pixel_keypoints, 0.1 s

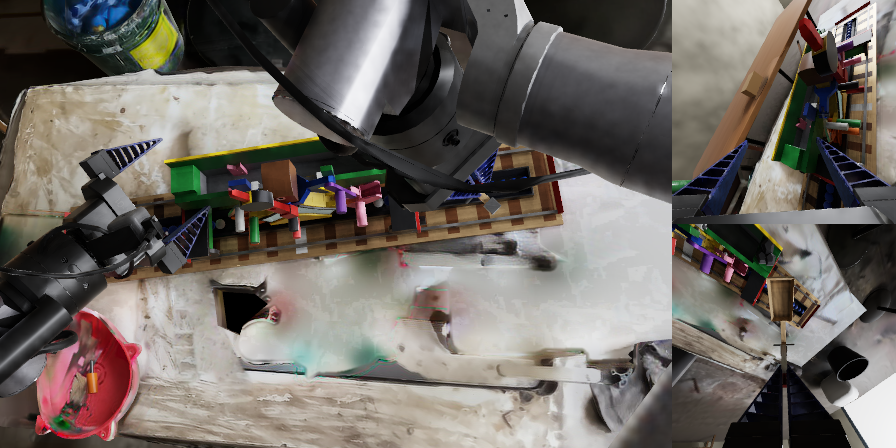R 141 -38 638, 39 25 89, 70 -71 -11, 8. L -194 -58 799, 62 -61 49, 49 79 37, 102. Camera 855, -17 -26 -95

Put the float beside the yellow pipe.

R571312494592398498610384496 L270520500374491501316368499
